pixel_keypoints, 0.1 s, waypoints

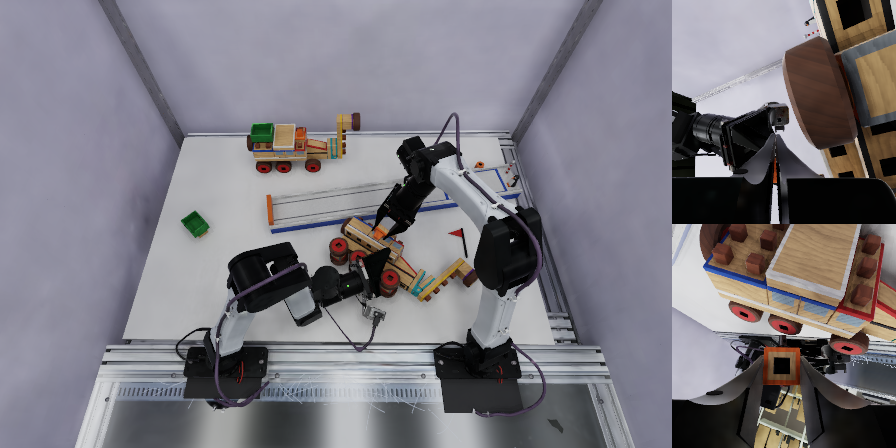R 115 14 929, -41 55 73, 79 61 -2, 31. L 125 76 924, 92 -34 19, -15 12 98, 0. Camera 960, -2 -51 -86

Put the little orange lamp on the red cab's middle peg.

R554454498516488479520499474 L506571497549544495551544495
